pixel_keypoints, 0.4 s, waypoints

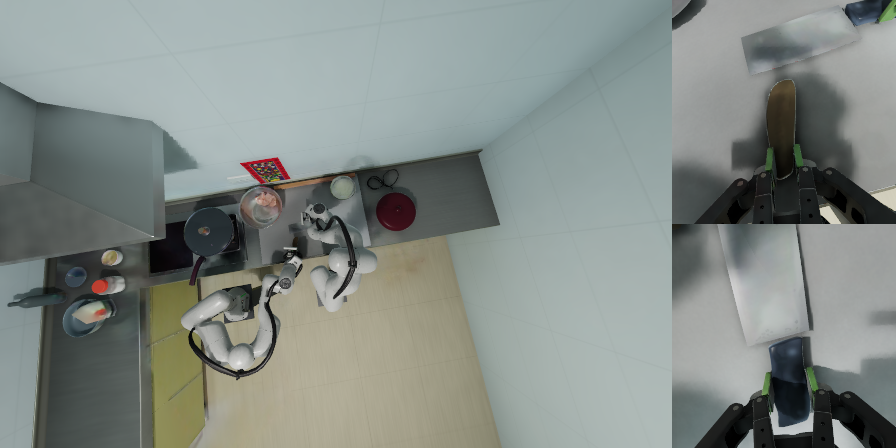R -134 -20 1491, -11 20 97, -20 -96 17, 41. L -296 191 1455, -3 -43 90, 100 -5 1, 24. Camera 1507, 0 -17 -99

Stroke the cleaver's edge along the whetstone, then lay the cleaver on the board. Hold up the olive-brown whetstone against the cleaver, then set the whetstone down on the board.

R482490500483504499481488501 L456554500464539500454540500
